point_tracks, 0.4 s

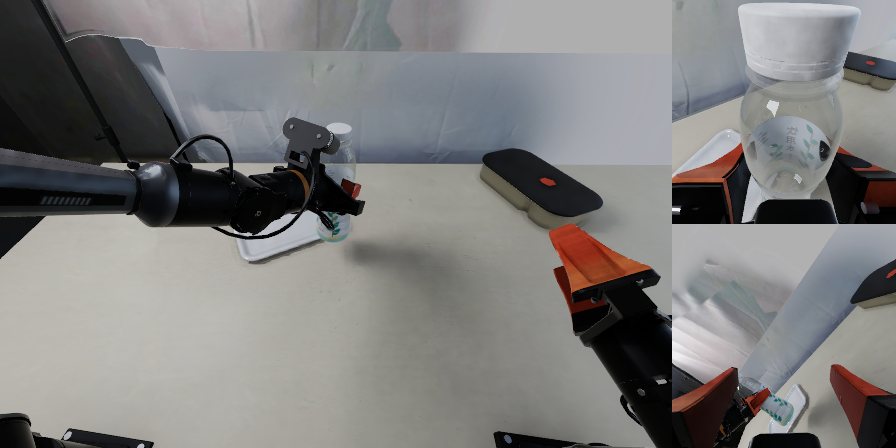R 256 40 296, -10 -76 64, 58 48 66, 100. L 4 -72 481, 51 -23 83, 82 41 -39, 62. Camera 468, 1 -70 -71
0: (668.0, 387.6, 0.219)
1: (570.4, 236.2, 0.256)
2: (571.5, 280.0, 0.335)
10: (295.4, 192.5, 0.381)
11: (358.1, 191.8, 0.465)
12: (319.6, 175.6, 0.497)

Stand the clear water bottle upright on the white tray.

10: (269.5, 172.7, 0.397)
11: (326.9, 166.7, 0.488)
12: (294.8, 156.9, 0.509)
